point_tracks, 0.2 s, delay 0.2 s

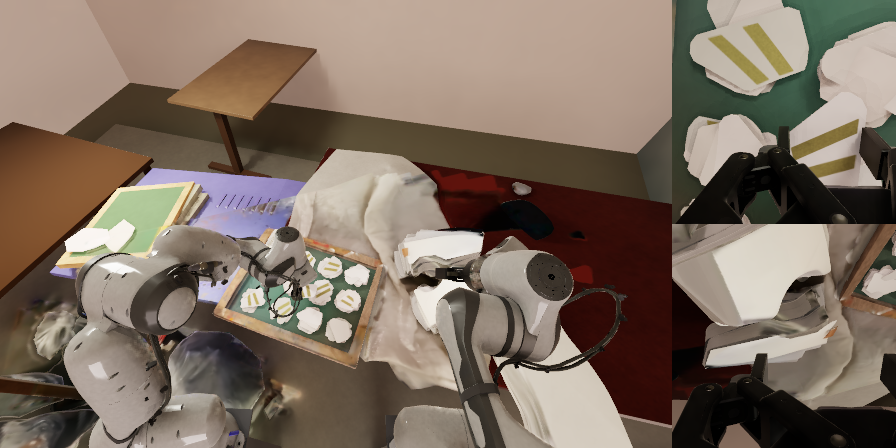R 318 132 780, 0 16 99, -100 -5 1, 89. L -132 249 1130, 3 64 77, 10 -76 64, 60. Camera 1094, -1 -63 -78
0: (479.9, 275.4, 0.662)
1: (479.3, 276.0, 0.780)
2: (437.3, 273.6, 0.781)
10: (296.9, 273.8, 1.038)
11: (302.8, 280.9, 1.155)
12: (299.0, 300.0, 1.104)

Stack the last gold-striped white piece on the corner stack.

10: (272.6, 275.2, 1.025)
11: (280.1, 282.8, 1.140)
12: (275.9, 299.9, 1.097)
